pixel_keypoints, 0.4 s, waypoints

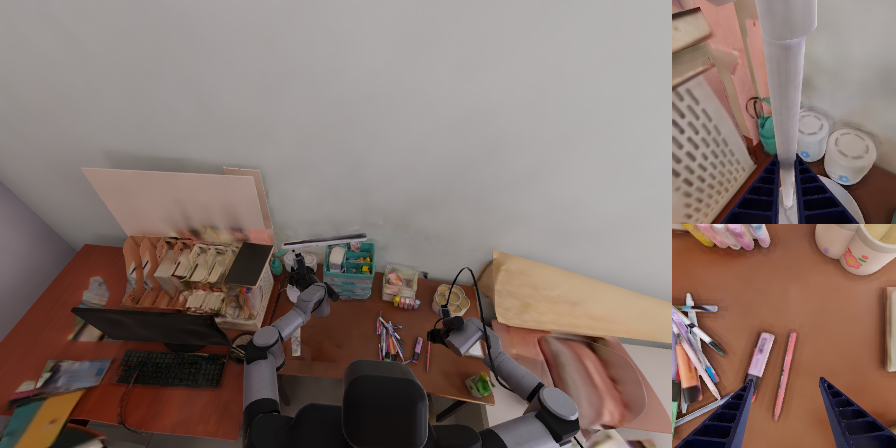R 416 470 1164, -2 33 94, 100 7 -1, 59. L -193 195 1292, -47 -36 81, 88 -28 39, 15. Camera 1300, 1 -68 -73

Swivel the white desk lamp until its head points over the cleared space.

R611672500590669500612671500 L461589491461565495457564502
